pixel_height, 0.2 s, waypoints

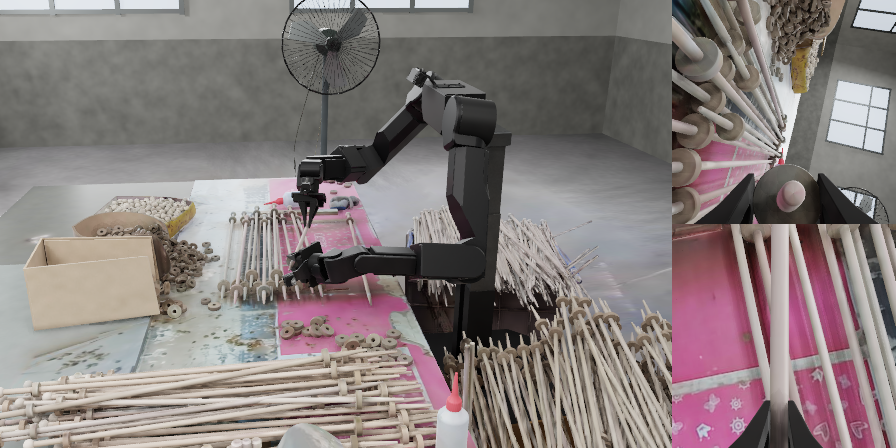R -86 691 1892, -5 83 -55, -100 -1 8, 9. L -112 685 1591, -69 22 69, -26 -96 6, 34. Camera 811, 0 34 94, 100 0 0

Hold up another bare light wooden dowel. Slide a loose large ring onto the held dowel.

R307224120500500500491 L294261125500500500466
